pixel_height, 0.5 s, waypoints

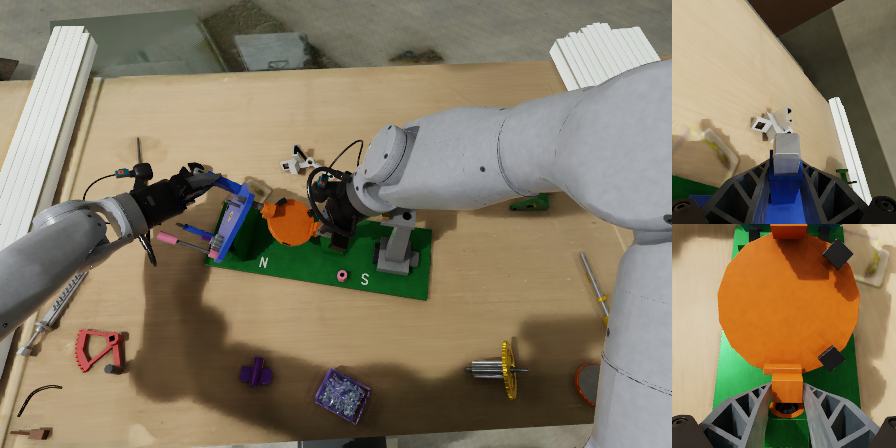R -28 659 333, -48 87 8, 16 0 99, 18. L -224 647 424, 69 34 64, 50 -86 -9, 16. Camera 757, 0 89 46, 100 0 0

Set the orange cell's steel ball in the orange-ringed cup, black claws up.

R321227097500500500482 L218182112500501499484
